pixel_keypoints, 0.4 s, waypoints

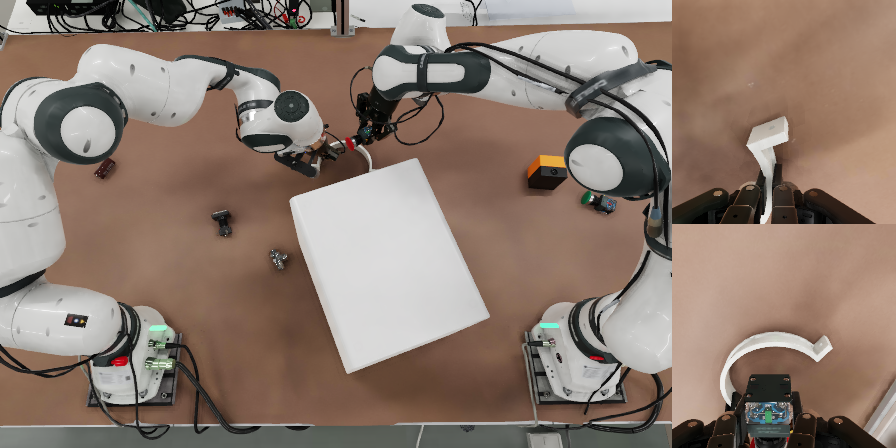R 79 -235 1069, -29 52 80, 55 77 -31, 38. L -41 -200 1163, 14 12 98, -87 -46 18, 8. Camera 1040, -2 -35 -94

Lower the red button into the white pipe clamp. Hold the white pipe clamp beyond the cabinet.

R535347554518389543522397555 L478378501483396500488401502
